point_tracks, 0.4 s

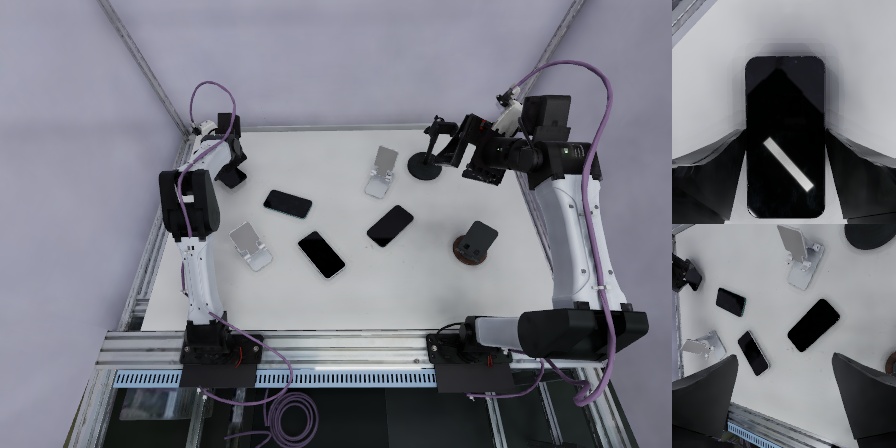R 258 -130 695, -37 -29 88, 87 23 44, 90. L -371 -185 1051, -54 -3 84, 66 -63 41, 70. Camera 847, -2 -50 -87
0: (499.4, 172.3, 0.589)
1: (435.6, 156.3, 0.671)
2: (471.1, 172.1, 0.720)
10: (233.8, 163.3, 0.950)
11: (234.7, 160.7, 1.069)
12: (212.6, 175.8, 1.033)

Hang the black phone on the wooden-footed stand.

0: (479.2, 152.1, 0.594)
1: (421.0, 145.8, 0.690)
2: (460.9, 163.2, 0.724)
10: (239.0, 153.5, 0.874)
11: (235.6, 148.5, 0.982)
12: (221.7, 156.4, 0.966)
